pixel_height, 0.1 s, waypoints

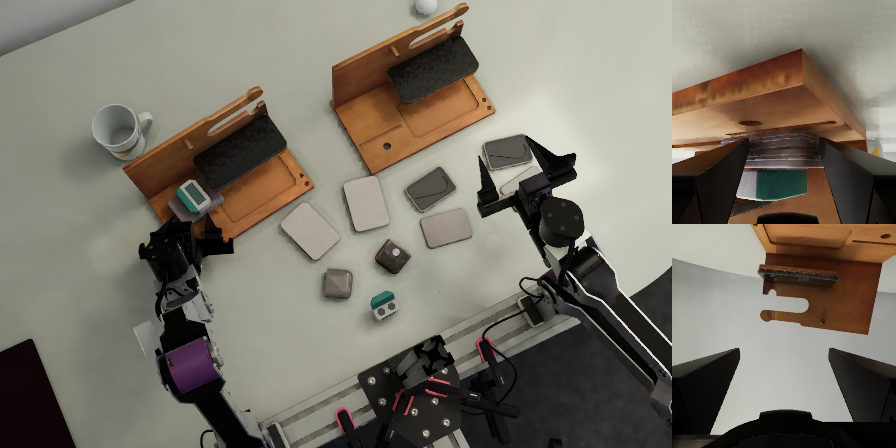R 281 1215 441, -34 21 92, -92 12 -37, 84. L -269 1379 368, -6 56 82, -100 0 -7, 56. Camera 1407, 0 97 25, 100 0 0

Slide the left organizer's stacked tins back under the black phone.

R490146199493493497494 L196204028501505500501
